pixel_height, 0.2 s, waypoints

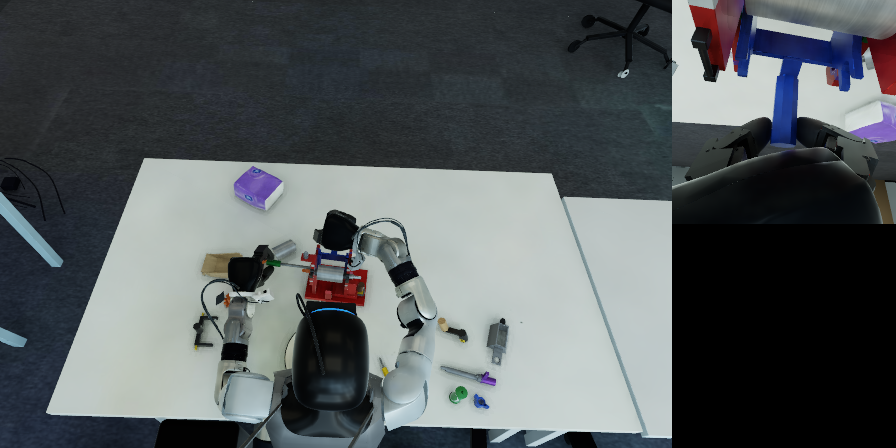R 25 888 577, 0 78 63, -100 4 -4, 18, tips -14 72 128, -14 98 125, -50 43 60. L -147 962 525, 44 65 62, 8 -72 70, 15, tips 5 71 122, 8 93 129, 45 40 55. Camera 1053, 2 83 56, 100 -3 0

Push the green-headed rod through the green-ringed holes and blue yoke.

R336232166500500500482t500500500m500500500 L277265090500500501485t500500500i500500500
